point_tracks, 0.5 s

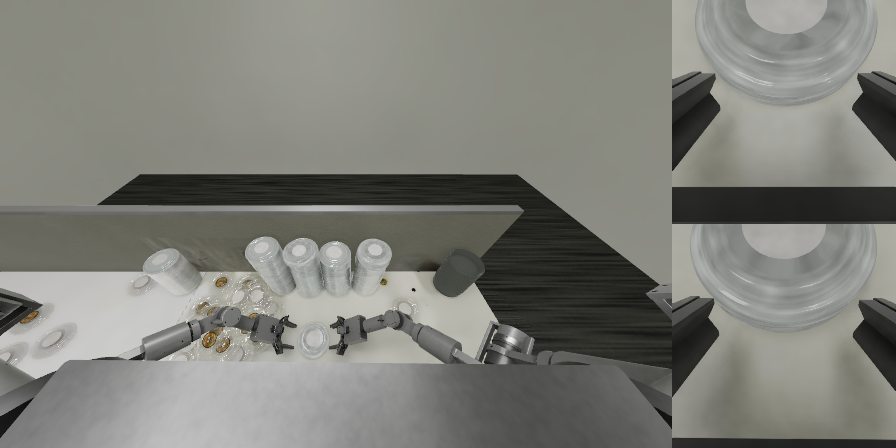R -22 523 867, -64 53 55, 3 -71 71, 74. L -195 522 868, 64 54 54, 0 71 -71, 74. Base. Camera 1042, 0 -71 -71
0: (349.0, 331.8, 0.801)
1: (330.9, 349.3, 0.834)
2: (331.8, 326.2, 0.901)
10: (272.5, 330.9, 0.803)
11: (292.2, 349.0, 0.835)
12: (295.4, 325.9, 0.901)
base: (0.000, 0.000, 0.000)

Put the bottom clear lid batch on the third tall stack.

0: (339.1, 332.8, 0.803)
1: (330.4, 350.0, 0.858)
2: (331.4, 327.3, 0.920)
10: (283.3, 332.0, 0.805)
11: (293.8, 349.5, 0.860)
12: (296.7, 326.7, 0.923)
base: (0.000, 0.000, -0.001)
